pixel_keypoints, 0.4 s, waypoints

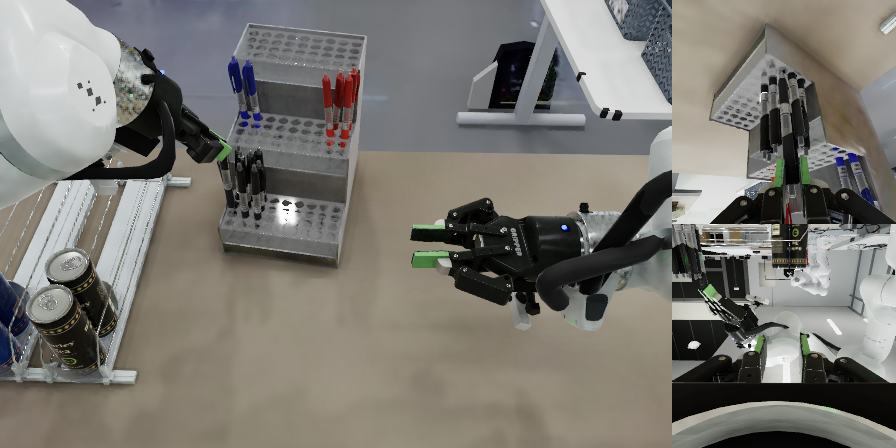R 97 26 647, -100 -2 -2, -1 77 -64, 30. L -155 -102 772, 45 26 85, -58 -64 50, 14. Camera 719, 2 -65 -76

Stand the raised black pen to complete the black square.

R691537500584511498588560503 L324342513383390507390403517
